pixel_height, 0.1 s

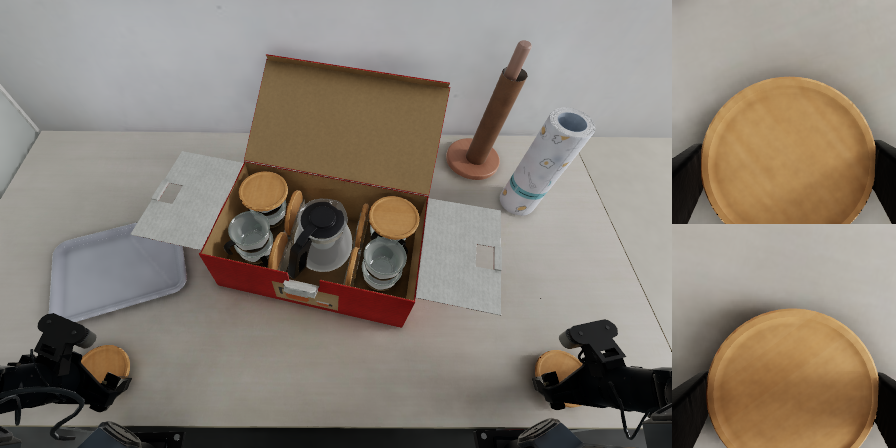R 410 698 132, -7 95 29, 98 1 21, 93. L -402 693 138, 10 94 31, 94 1 -35, 94. Camera 718, 1 84 54, 100 -1 0

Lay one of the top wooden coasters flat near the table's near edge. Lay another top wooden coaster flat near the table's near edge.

R563379015500500501494 L100374020500500499494
